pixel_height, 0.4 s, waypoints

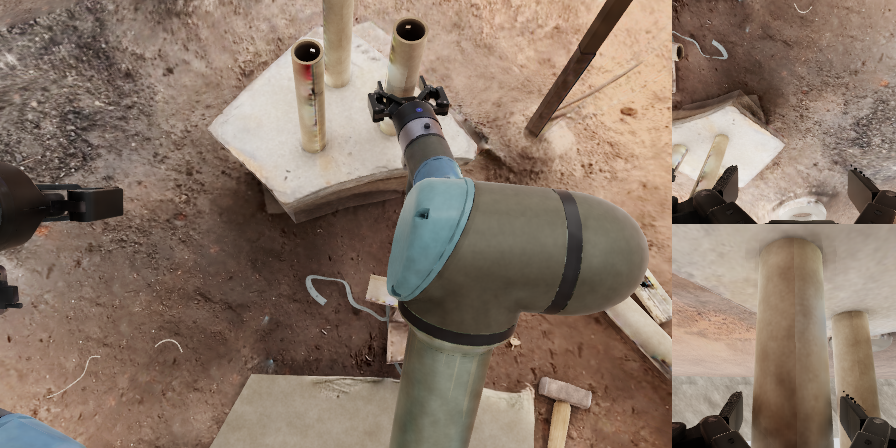R 126 772 620, -12 35 93, -99 0 -12, 79. L -283 474 231, 1 87 50, -100 -1 3, 88. Camera 907, 0 92 38, 100 0 0

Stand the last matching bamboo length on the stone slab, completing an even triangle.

R405096153501500499508
